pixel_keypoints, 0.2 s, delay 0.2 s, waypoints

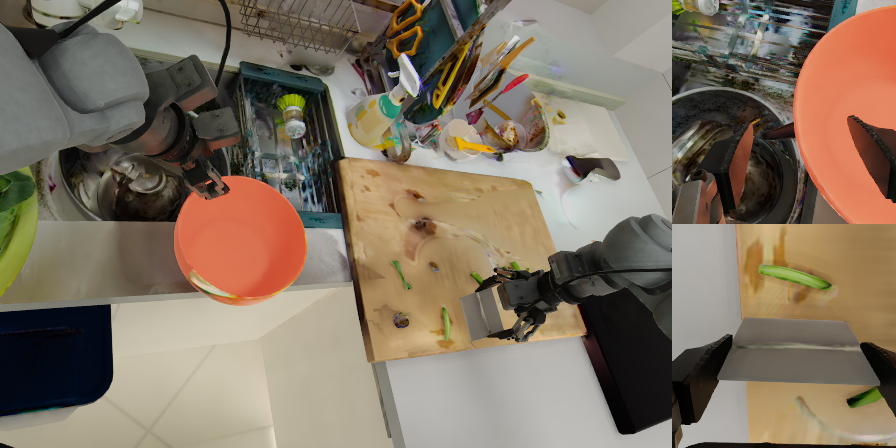R 271 163 868, -47 41 79, -17 -91 38, 84. L -179 -76 708, 11 17 98, 43 88 -20, 60. Camera 918, 47 -41 -78

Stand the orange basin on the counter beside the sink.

R699604499653667504640599495 L351396537394468531373398531
